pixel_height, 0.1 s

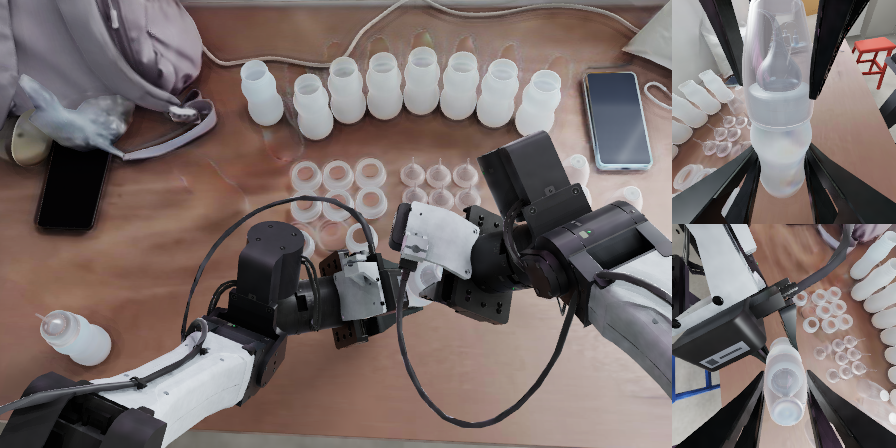R 40 674 245, -55 81 18, 24 -6 97, 43. L 10 739 253, 88 40 26, 19 20 -96, 45. Camera 839, -9 91 42, 100 10 0

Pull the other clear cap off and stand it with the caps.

R435276168500499501457 L406290100500500500455
